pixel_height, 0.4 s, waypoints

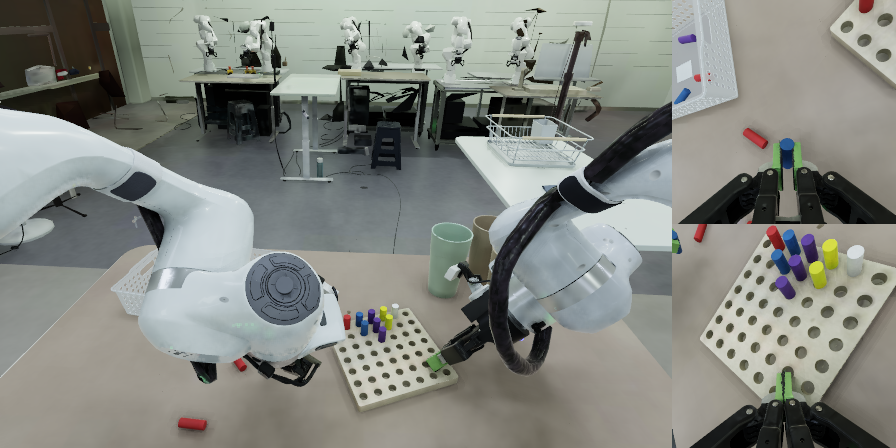R 182 534 478, -65 76 7, 53 38 76, 0. L -103 502 458, -17 83 53, 85 39 -34, 12. Camera 565, 1 48 88, 100 -1 0

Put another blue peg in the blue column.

R435362031 L335338070537503467488
